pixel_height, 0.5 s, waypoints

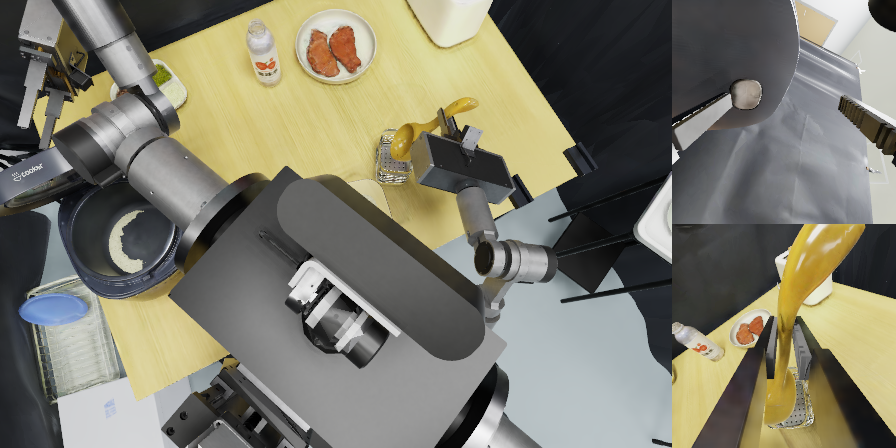R 200 702 363, -4 41 91, 93 36 -12, 11. L -435 563 268, -11 4 -99, 37 -93 -7, 91. Camera 973, 0 97 22, 100 0 0

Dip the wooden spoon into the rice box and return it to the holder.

R435126211500499500489 L036131410500500500501
